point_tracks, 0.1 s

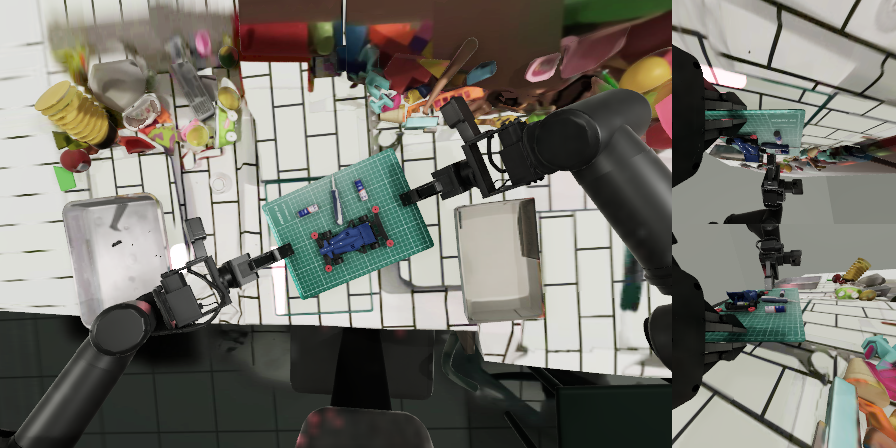R 152 -55 630, -64 27 72, 66 -28 69, 16. L -110 58 656, 79 -34 50, 46 -20 -86, 14. Camera 684, -8 4 -100
0: (466.5, 174.3, 0.544)
1: (406.4, 199.1, 0.618)
2: (415.0, 195.2, 0.643)
10: (229.1, 275.7, 0.595)
11: (286.6, 250.6, 0.641)
12: (281.5, 252.5, 0.671)

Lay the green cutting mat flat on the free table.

0: (464.1, 174.8, 0.548)
1: (406.5, 198.7, 0.627)
2: (411.6, 196.4, 0.641)
10: (230.5, 274.4, 0.600)
11: (286.4, 249.8, 0.652)
12: (283.4, 250.9, 0.669)
